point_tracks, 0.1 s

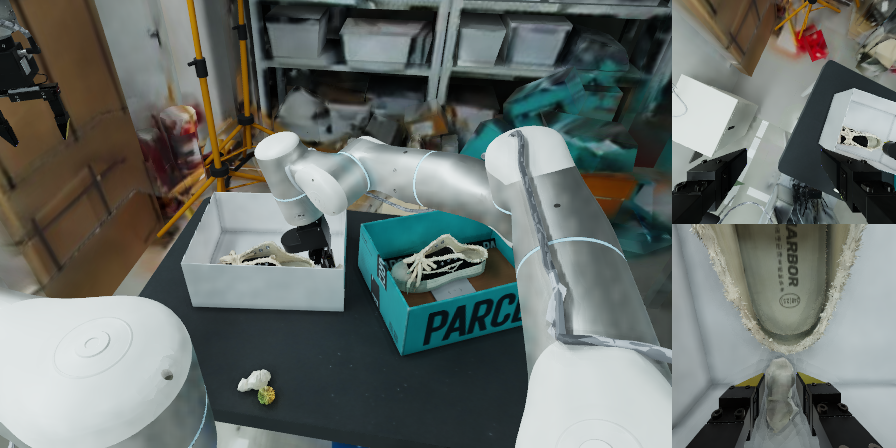R -10 119 1116, 29 75 59, 2 -62 78, 33. L -579 -169 858, 3 78 63, 96 -20 20, 84. Camera 830, 0 -78 -63
0: (317.1, 236.0, 1.045)
1: (331.7, 278.3, 1.095)
2: (332.3, 263.6, 1.137)
10: (9.0, 76.9, 0.783)
11: (68.4, 133.4, 0.869)
12: (9.9, 141.8, 0.848)

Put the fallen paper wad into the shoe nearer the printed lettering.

0: (317.1, 236.3, 1.046)
1: (331.8, 276.6, 1.101)
2: (332.3, 265.5, 1.132)
10: (8.9, 77.0, 0.783)
11: (68.4, 133.5, 0.869)
12: (9.8, 141.8, 0.848)
